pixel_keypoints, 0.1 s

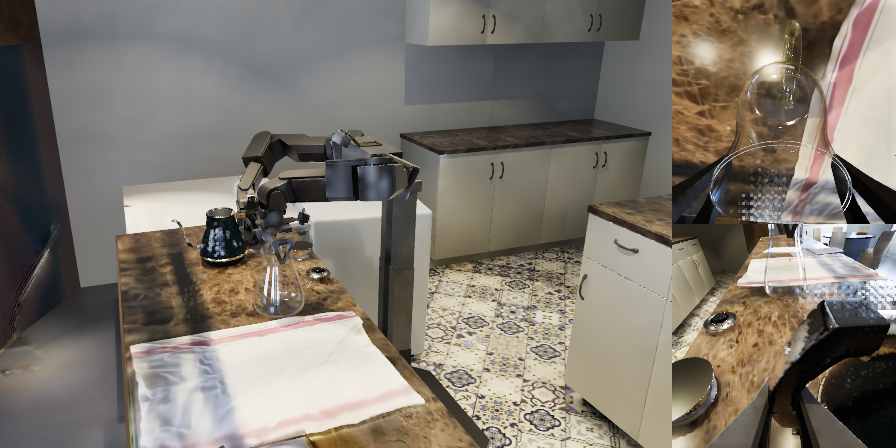R -267 27 2023, 29 58 -76, -96 13 -27, 19. L -164 84 1646, 3 94 35, 50 29 -82, 85. Base. Camera 811, 0 -94 -34

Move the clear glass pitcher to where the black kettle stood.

R414483491423513490416514492 L439481499449547511438538488 B500500500
